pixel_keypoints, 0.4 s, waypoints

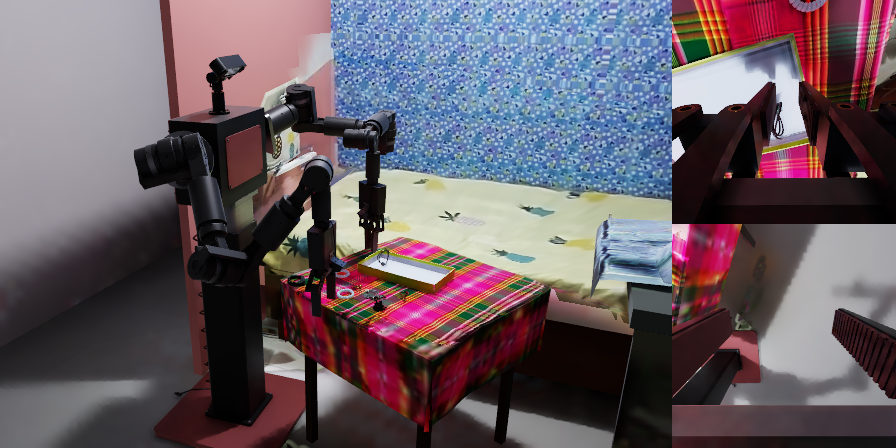R -29 209 1498, 2 94 34, -35 32 -88, 86. L 118 72 2020, 0 94 34, -65 -26 72, 22. Camera 847, 0 -94 -34

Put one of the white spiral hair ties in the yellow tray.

R487559500496611500481639500 L512495491506541492517548491
